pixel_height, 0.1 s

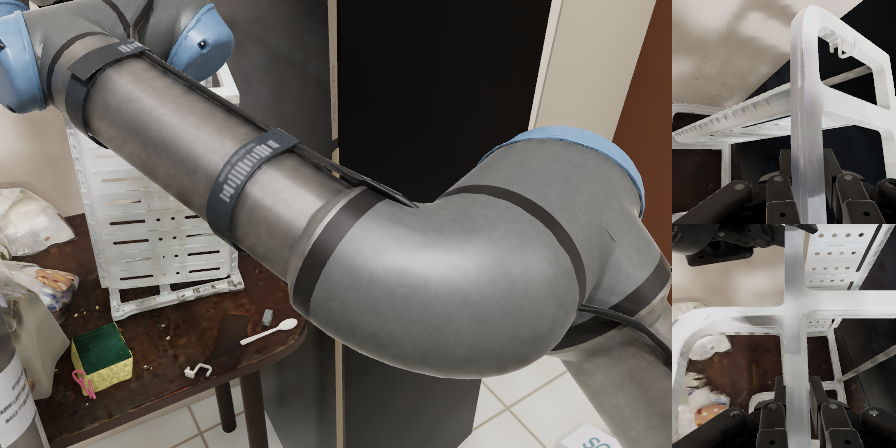R -288 306 785, -25 76 60, 95 7 31, 18. L -336 300 938, 32 68 66, 78 -59 23, 22. Camera 698, 0 58 81, 100 0 0

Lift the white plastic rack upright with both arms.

R133077404504500501482 L128032419504503502478
